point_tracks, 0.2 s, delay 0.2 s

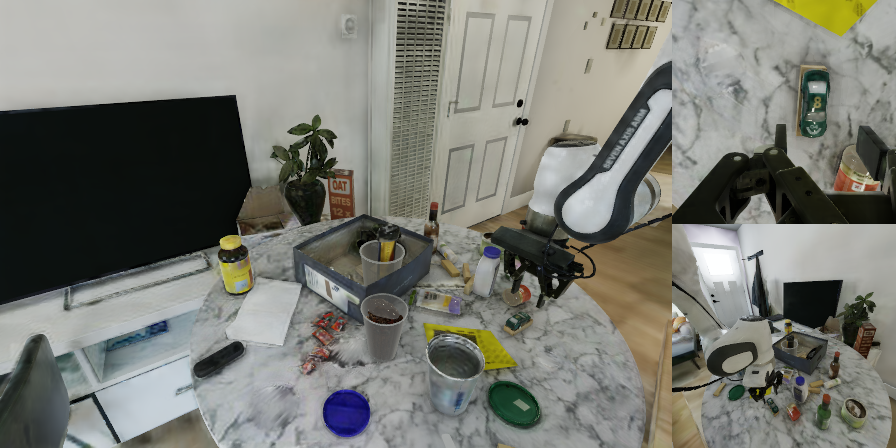R 436 164 734, 3 89 45, -53 -37 77, 55. Camera 579, -3 -90 -44
0: (541.2, 250.8, 0.681)
1: (544.6, 305.3, 0.706)
2: (512.2, 287.5, 0.763)

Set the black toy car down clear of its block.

0: (532.2, 271.4, 0.705)
1: (536.1, 323.6, 0.729)
2: (505.1, 305.0, 0.787)
